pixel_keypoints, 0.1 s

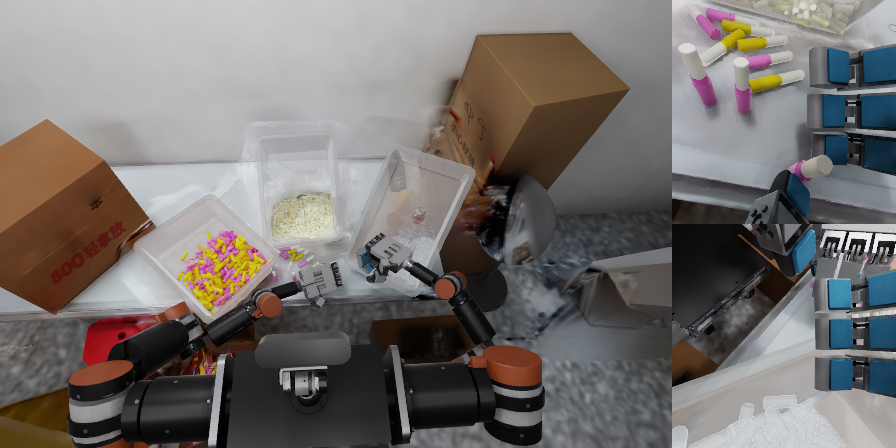R 113 182 1315, -21 74 64, 24 67 -70, 12, tips -99 -72 131, -87 -93 122, -62 -109 119, -36 -123 114. L -55 250 1428, -30 17 94, 64 -69 33, 10, tips -101 72 131, -87 96 123, -57 103 112, -30 115 103. Camera 1370, 1 -53 -84

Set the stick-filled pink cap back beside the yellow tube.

R540541500530568503532582497i500501500m500501500r500501499 L495593498488592497485597500t501500500i501499499m500500500r500500500
